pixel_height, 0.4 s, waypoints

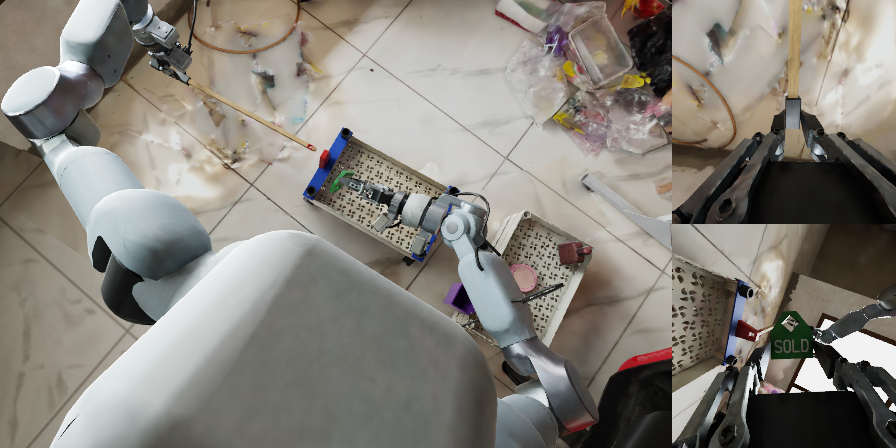R 26 896 254, -85 24 46, -38 -89 -24, 60. L -434 998 583, 2 100 -2, -49 -1 -87, 20. Camera 1181, 0 99 16, 100 0 0

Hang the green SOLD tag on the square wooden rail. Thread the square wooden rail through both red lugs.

R345157308529472489464 L183076183500500499480
